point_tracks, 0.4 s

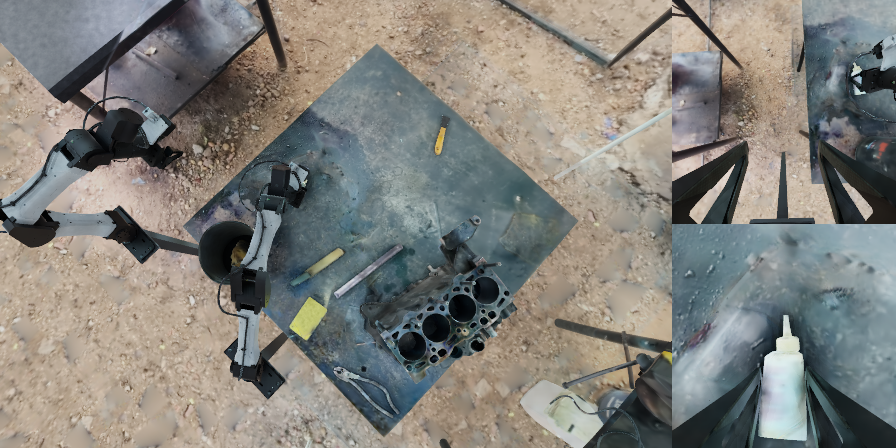R -134 -126 1268, 25 -29 92, 87 48 -8, 46. L -475 -227 1037, 37 -24 90, 71 69 -11, 74. Camera 1249, 0 -16 -99
0: (284.5, 195.4, 1.157)
1: (289.3, 183.5, 1.271)
2: (305.8, 192.4, 1.265)
10: (133.0, 146.5, 0.930)
11: (180.6, 155.7, 1.032)
12: (159.0, 133.7, 1.043)

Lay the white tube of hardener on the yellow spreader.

0: (284.5, 195.5, 1.157)
1: (291.2, 184.5, 1.270)
2: (303.8, 191.4, 1.266)
10: (133.0, 146.5, 0.930)
11: (180.6, 155.7, 1.032)
12: (159.0, 133.8, 1.043)
